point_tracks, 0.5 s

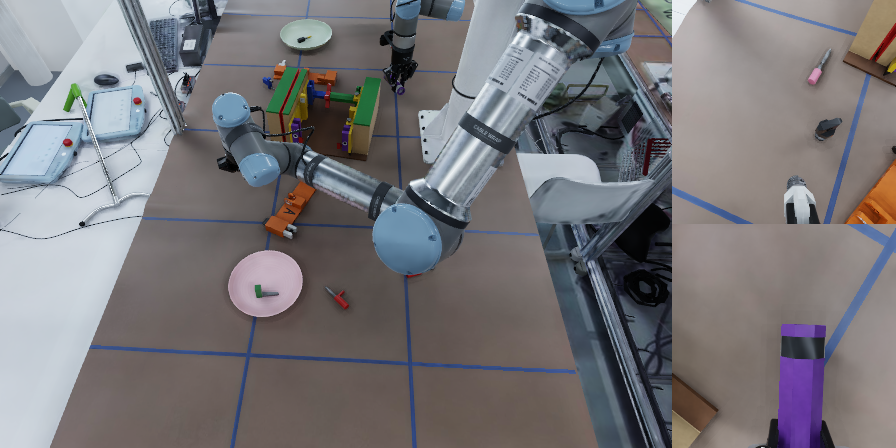R 232 -514 1555, 0 58 81, 90 -35 25, 31. L -253 -150 1157, -11 28 95, 95 -26 19, 11. Camera 1026, 0 -58 -82
0: (402.0, 57.9, 1.457)
1: (391.9, 88.8, 1.549)
2: (403.8, 85.2, 1.561)
10: (240.8, 150.8, 1.042)
11: (250.9, 168.9, 1.160)
12: (239.9, 171.5, 1.154)

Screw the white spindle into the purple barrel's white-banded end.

0: (402.0, 57.9, 1.457)
1: (395.6, 87.7, 1.552)
2: (400.2, 86.3, 1.557)
10: (249.4, 149.0, 1.023)
11: (254.1, 159.5, 1.142)
12: (247.7, 163.0, 1.138)
